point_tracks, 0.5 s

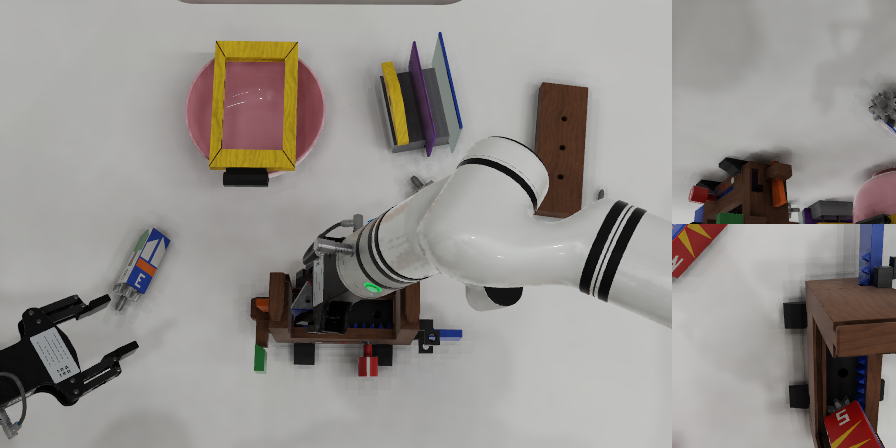R -25 69 850, -38 27 89, -1 96 -29, 36. L -209 97 813, 71 -34 61, -54 -82 17, 43. Camera 950, 0 -27 -96
0: (360.2, 268.4, 0.744)
1: (309.9, 267.9, 0.858)
2: (308.8, 325.1, 0.842)
10: (-18.9, 390.2, 0.739)
11: (90.1, 301.4, 0.818)
12: (124.3, 359.8, 0.807)

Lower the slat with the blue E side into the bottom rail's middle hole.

0: (381.3, 255.6, 0.709)
1: (326.0, 257.5, 0.823)
2: (325.1, 315.8, 0.807)
10: (29.0, 408.4, 0.797)
11: (71.3, 305.0, 0.888)
12: (128.6, 332.0, 0.882)
